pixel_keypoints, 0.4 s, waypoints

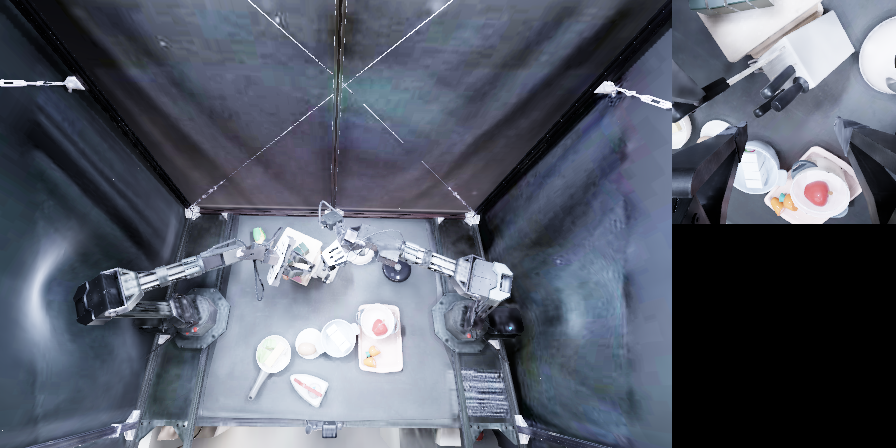R 0 109 946, -30 35 89, 80 -42 44, 67. L -83 136 933, 81 26 53, -38 91 14, 14. Camera 1132, 3 -44 -90

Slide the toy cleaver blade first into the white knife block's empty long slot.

R513536500489561500511542500 L442543545475559537477551540
